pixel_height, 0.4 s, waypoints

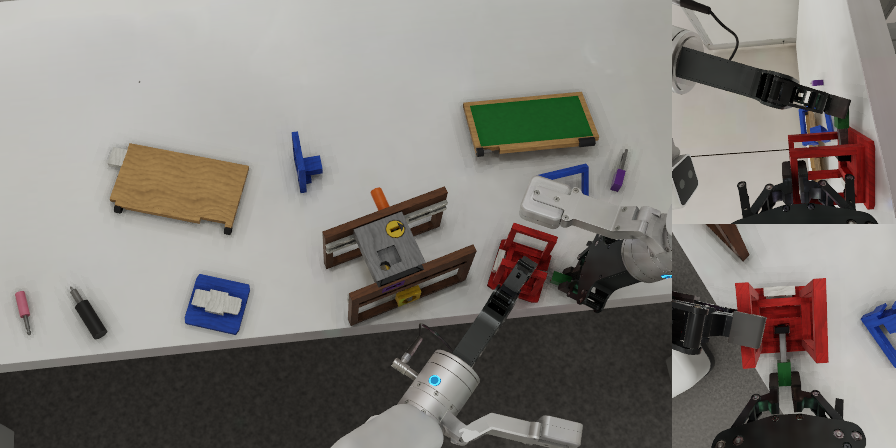R 273 1033 363, -31 94 13, 35 -1 94, 11. L 210 993 360, 59 0 81, 0 100 0, 6. Camera 1060, 0 92 39, 100 0 0

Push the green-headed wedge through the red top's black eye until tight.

R562277027500500500489 L525270067500500500494
